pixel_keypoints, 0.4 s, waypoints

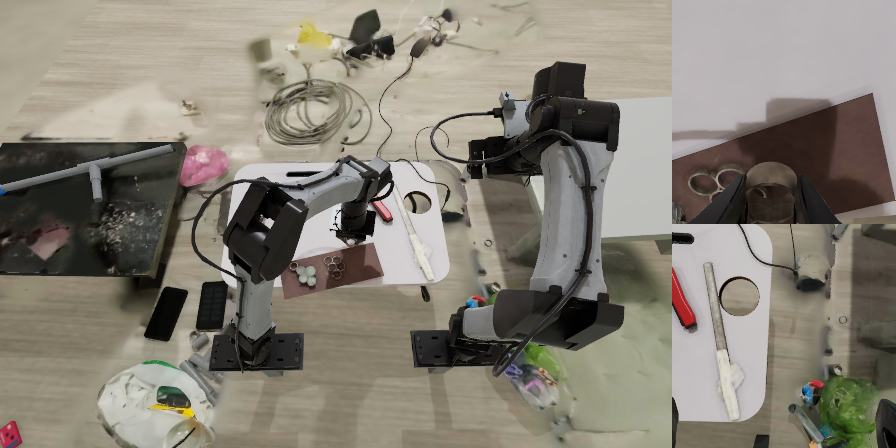R 308 -113 681, 1 4 100, 100 -5 -1, 98. L 38 38 891, -1 54 84, 99 13 -8, 24. Camera 848, -2 -50 -86

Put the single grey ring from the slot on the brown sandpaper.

R692389500 L527502495528539499521537497
